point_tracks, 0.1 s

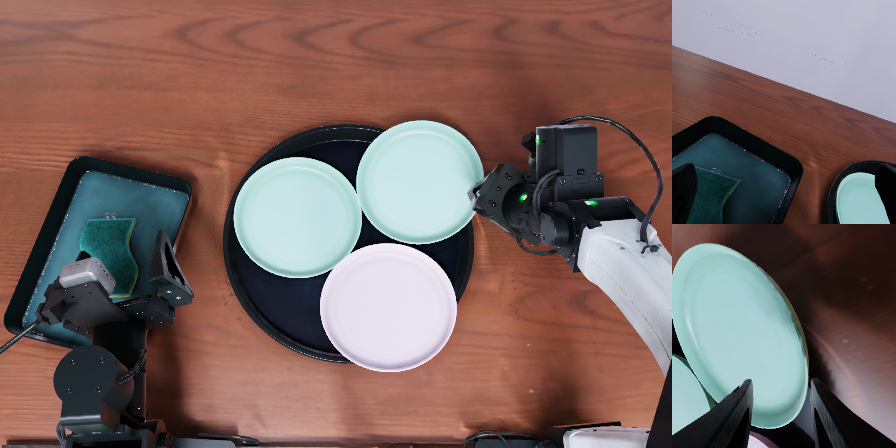R 205 -36 868, -30 -15 94, 80 50 33, 34. L -249 34 740, -12 -88 46, 95 -24 -20, 98. Camera 890, 2 -33 -94
0: (537.5, 209.0, 0.755)
1: (471.0, 187.2, 0.859)
2: (499.5, 207.5, 0.877)
10: (119.7, 353.3, 0.685)
11: (168.6, 241.7, 0.729)
12: (78.9, 264.8, 0.752)

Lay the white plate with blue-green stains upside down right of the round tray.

0: (527.6, 218.4, 0.783)
1: (467.0, 200.8, 0.890)
2: (490.5, 217.8, 0.904)
